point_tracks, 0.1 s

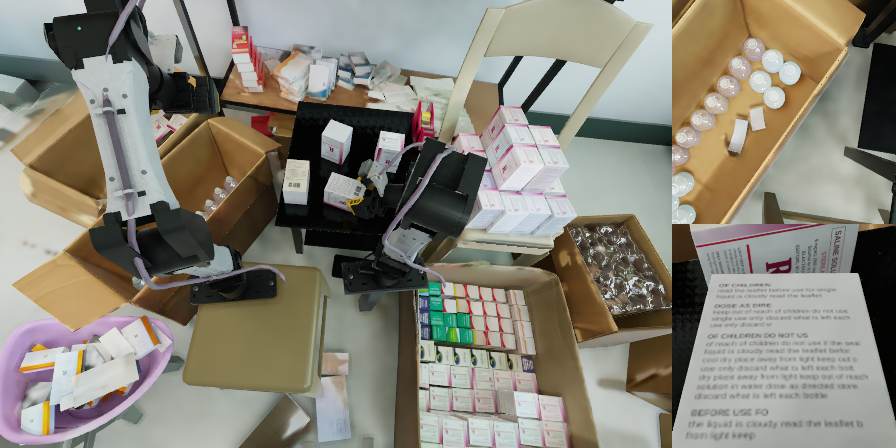R 48 -80 834, -87 -10 48, 34 -83 44, 57. L -294 -224 611, -6 -7 100, 100 -7 6, 94. Camera 790, 4 -41 -91
0: (399.2, 196.1, 0.776)
1: (349.7, 205.2, 0.817)
2: (359.1, 181.8, 0.851)
10: (148.3, 82.2, 0.491)
11: (211.8, 104.4, 0.614)
12: (150.2, 107.3, 0.608)

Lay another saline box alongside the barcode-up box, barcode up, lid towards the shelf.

0: (399.4, 197.7, 0.783)
1: (352.1, 200.5, 0.829)
2: (357.3, 187.2, 0.847)
10: (148.3, 82.2, 0.491)
11: (211.8, 104.3, 0.614)
12: (150.2, 107.2, 0.608)
